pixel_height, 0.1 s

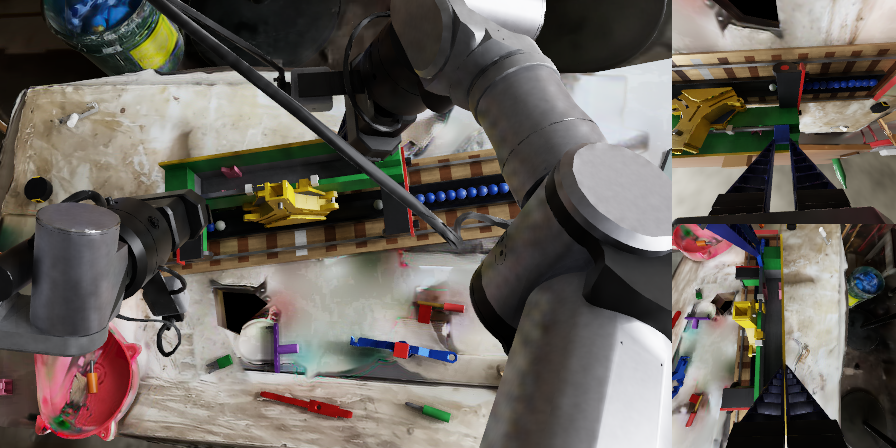R -120 734 319, -58 82 -4, -9 -1 100, 4. L -327 730 252, -5 86 51, -100 0 -8, 23. Camera 855, -16 95 27, 99 17 0

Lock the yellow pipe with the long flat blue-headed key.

R341138121500500500496 L194195125500500500477
